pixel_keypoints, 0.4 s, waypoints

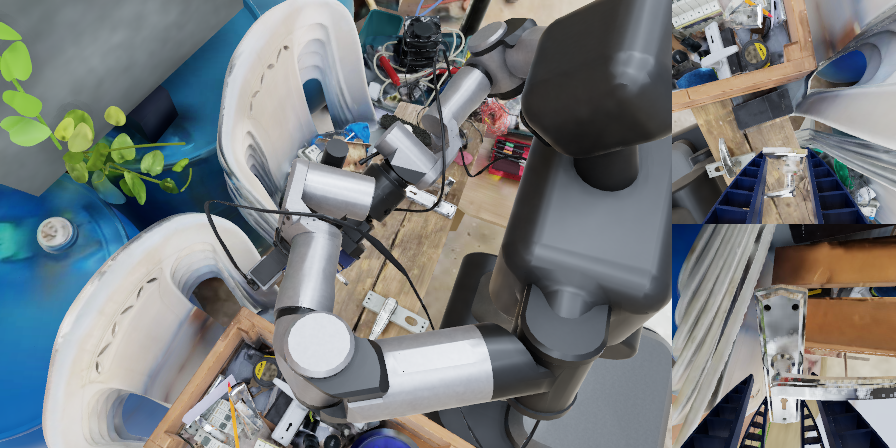R -62 83 1101, -68 71 21, 69 71 -15, 56. L -76 91 1068, -24 51 82, -72 -66 20, 36. Camera 1295, 0 -38 -92

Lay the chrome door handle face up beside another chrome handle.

R510502500459559497472579502 L472527500455569497462581503
